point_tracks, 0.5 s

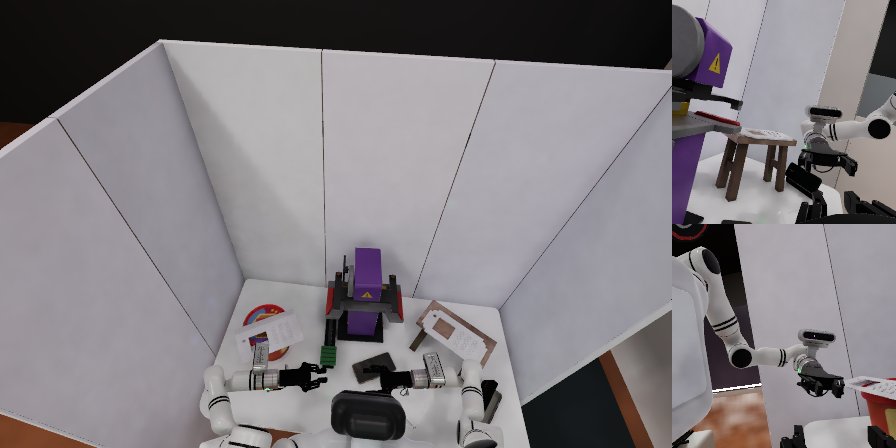R 100 493 1023, -100 3 -4, -5 -60 80, 64. L -40 476 1029, 99 -1 13, 11 51 -85, 25. Camera 1319, 1 -68 -73
0: (406.1, 379.5, 1.028)
1: (369.9, 395.3, 0.990)
2: (366.4, 368.8, 1.057)
10: (284.6, 377.9, 1.014)
11: (323.7, 382.0, 1.010)
12: (322.6, 369.0, 1.049)

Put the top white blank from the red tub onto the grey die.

10: (266.2, 387.4, 0.965)
11: (303.7, 379.0, 1.027)
12: (299.5, 366.5, 1.042)
